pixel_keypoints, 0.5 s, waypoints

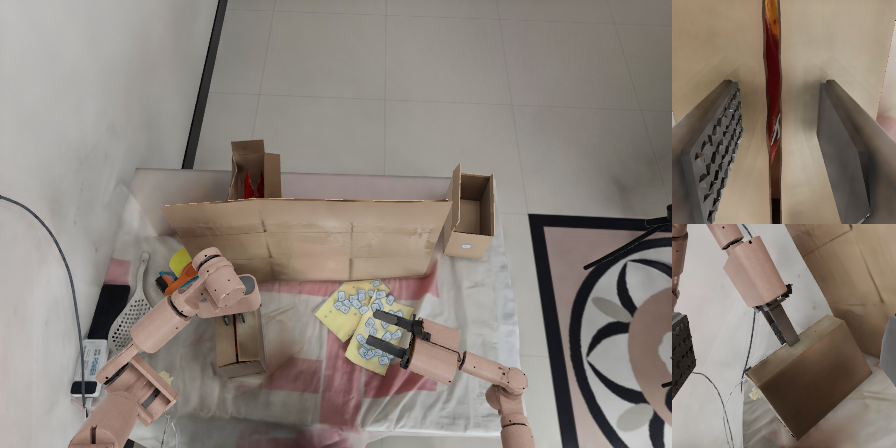R 91 233 1184, -94 -35 7, 25 -48 84, 82. L -248 229 1290, -1 49 87, 99 -14 9, 31. Camera 1398, 0 -49 -87

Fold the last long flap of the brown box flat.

R590683500536675502544634498 L391614504411638504387643503
